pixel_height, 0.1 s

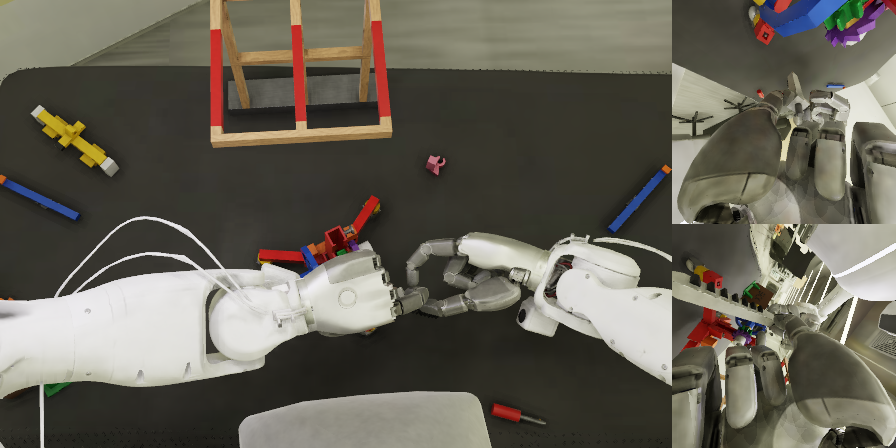R 109 858 197, -85 33 -42, 35 -24 -91, 25, tips -49 -74 196, -45 -105 196, -28 -73 100, -8 -77 94, 10 -85 84. L 78 857 189, 48 83 30, 75 -56 35, 22, tips -48 77 193, -47 109 192, -28 77 99, -7 79 94, 11 85 83. Camera 1015, 0 95 32, 100 0 0

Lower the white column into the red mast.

R423291157500500500503t500499500i500500500m500500500 L397299158500500500478t500500500i500500500m500500500r500500500
